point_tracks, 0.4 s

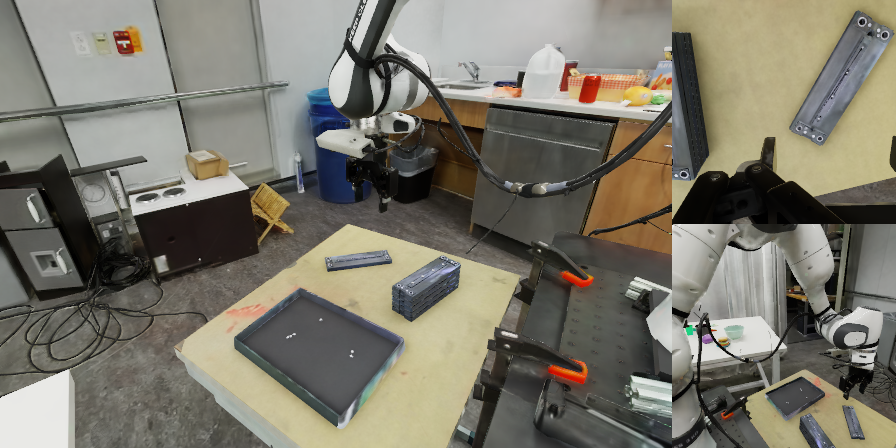R 79 -44 803, 4 88 47, -62 -34 70, 78. Camera 398, -4 -88 -47
0: (370.7, 154.2, 0.747)
1: (385.8, 211.8, 0.769)
2: (356.4, 198.8, 0.838)

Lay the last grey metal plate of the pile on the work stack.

0: (357.1, 194.2, 0.812)
1: (364.8, 248.4, 0.826)
2: (351.5, 229.9, 0.910)
